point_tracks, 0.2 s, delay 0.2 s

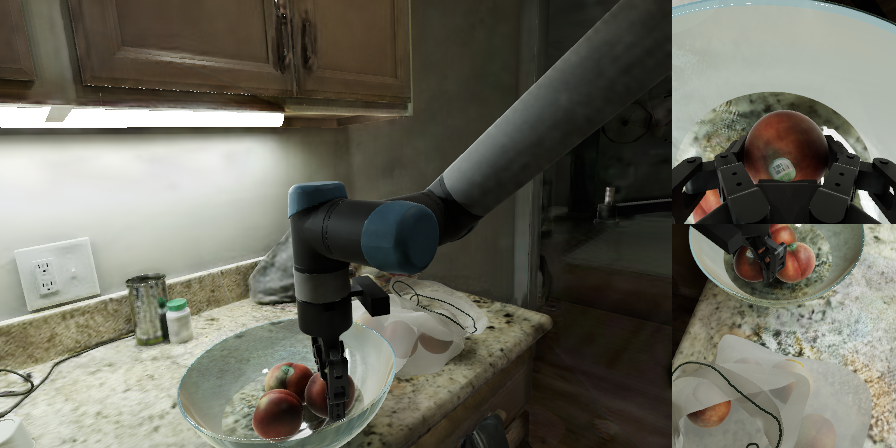R -7 245 528, 6 98 18, 23 16 -96, 64. Camera 380, -6 -98 -18
0: (325.3, 316.9, 0.507)
1: (324.9, 378.7, 0.569)
2: (337.6, 414.9, 0.488)

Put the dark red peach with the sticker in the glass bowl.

0: (325.4, 319.6, 0.508)
1: (324.4, 378.9, 0.575)
2: (338.8, 420.2, 0.484)
